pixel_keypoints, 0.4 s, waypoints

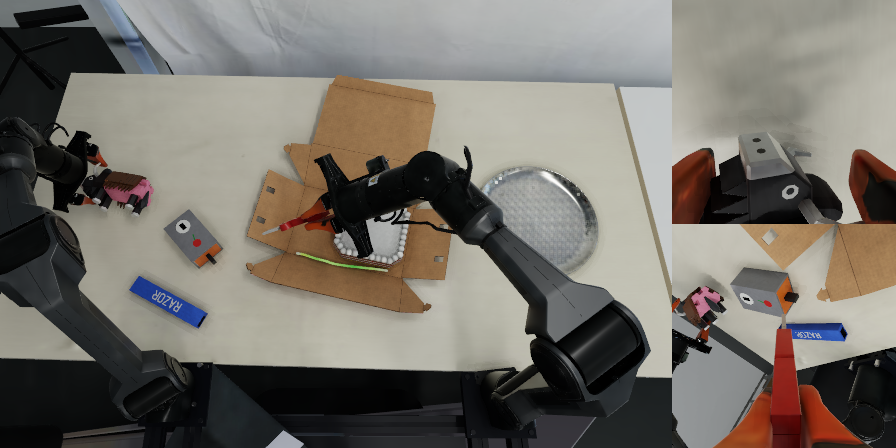R -38 -10 695, -74 23 63, 40 91 14, 12. L -517 -90 917, 6 20 98, 17 -97 19, 76. Camera 885, 0 -37 -93

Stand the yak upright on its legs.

R535460500474482501479499499 L215417478267429474250460488
